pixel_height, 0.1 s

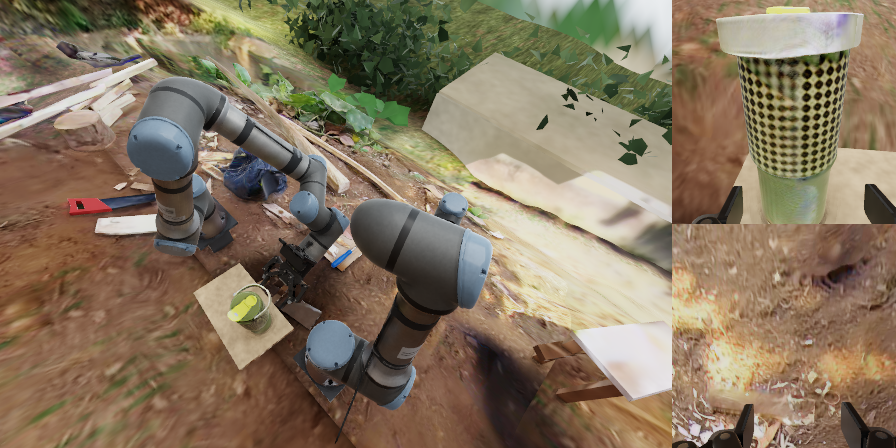R 327 1086 526, 0 100 0, -65 -1 -76, 66. L -192 964 324, -66 37 -66, -72 -5 69, 87. Camera 1264, 0 86 51, 100 0 0

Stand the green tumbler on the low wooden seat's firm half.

R428254178500500500501 L270297301500500500501
